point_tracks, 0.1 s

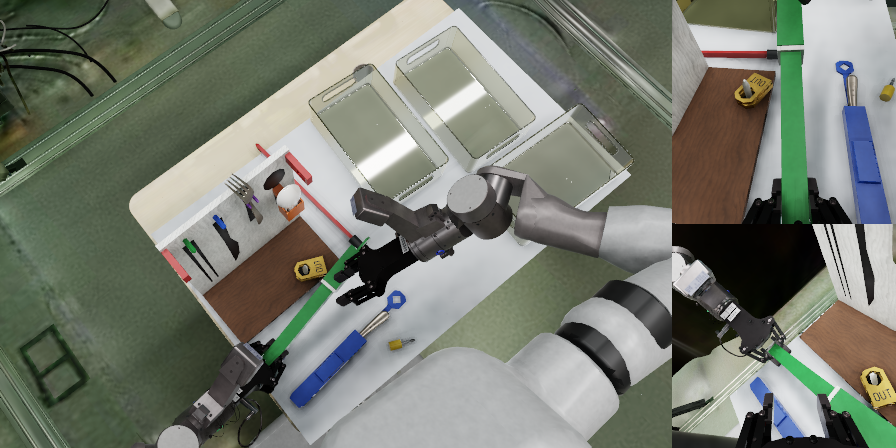R 13 103 1055, -77 51 40, -10 -70 71, 41. L -105 222 1137, 54 -42 72, 75 63 -20, 23. Camera 1206, 0 -31 -95
0: (403.7, 251.2, 1.007)
1: (345.9, 302.2, 1.033)
2: (342.0, 273.3, 1.077)
10: (230.4, 393.0, 1.050)
11: (285.0, 359.2, 1.132)
12: (266.9, 342.9, 1.141)

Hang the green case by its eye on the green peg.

0: (407.2, 260.1, 0.995)
1: (342.0, 305.0, 1.016)
2: (342.3, 277.1, 1.063)
10: (231.0, 404.3, 1.046)
11: (279.0, 356.7, 1.122)
12: (269.7, 350.0, 1.126)
